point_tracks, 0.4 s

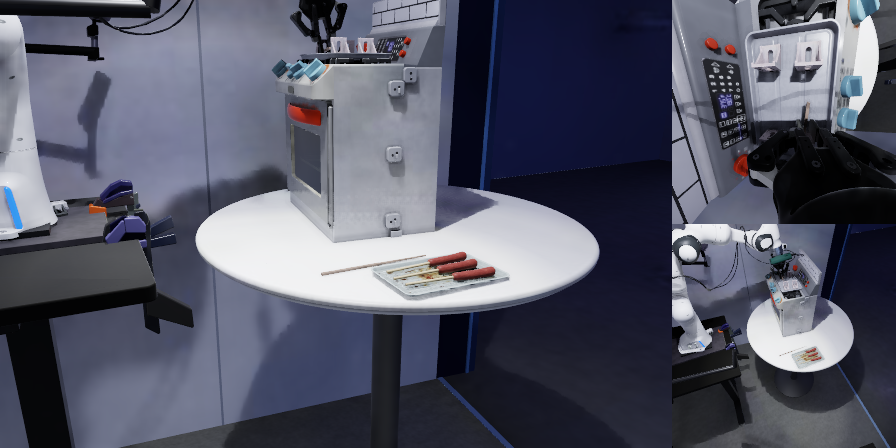R -23 -409 1220, 20 94 28, -95 26 -19, 20. Camera 367, 0 -96 -29
0: (314.8, -7.8, 1.187)
1: (334.1, 45.5, 1.224)
2: (317.6, 48.9, 1.216)

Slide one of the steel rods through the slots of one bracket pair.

0: (314.8, -8.0, 1.187)
1: (329.9, 46.2, 1.222)
2: (321.7, 47.9, 1.218)
